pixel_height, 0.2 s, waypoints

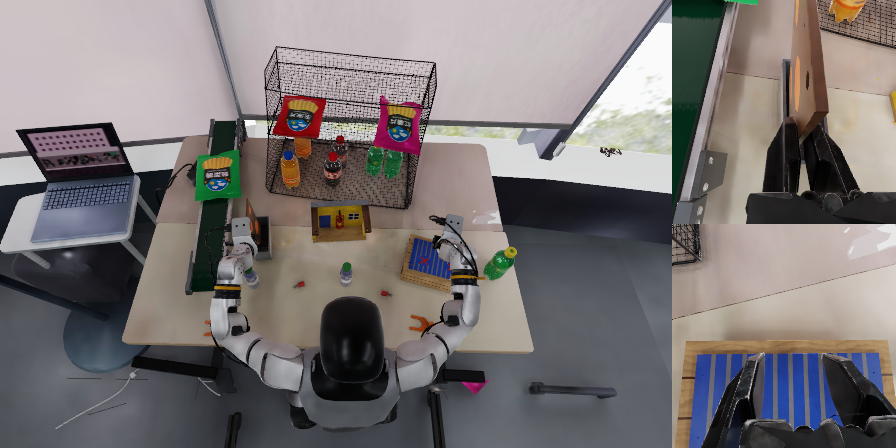R 350 1024 548, 17 82 55, 96 -1 -28, 42. L -238 1008 555, -3 64 77, 99 -8 10, 4. Camera 1126, 2 86 51, 100 -2 0

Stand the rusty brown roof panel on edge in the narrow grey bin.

R444243103500500500501 L251237118500499502496
